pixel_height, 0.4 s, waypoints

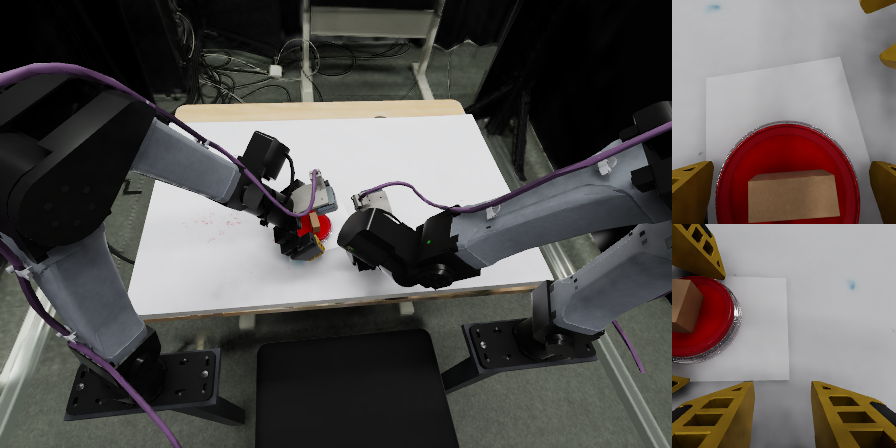R 79 542 335, -23 69 69, 94 -2 34, 31. L -14 569 371, 66 74 13, 19 0 -98, 93. Camera 583, 4 83 56, 100 -5 0

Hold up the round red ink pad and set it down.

R363237041500500500499 L315228014500500501477
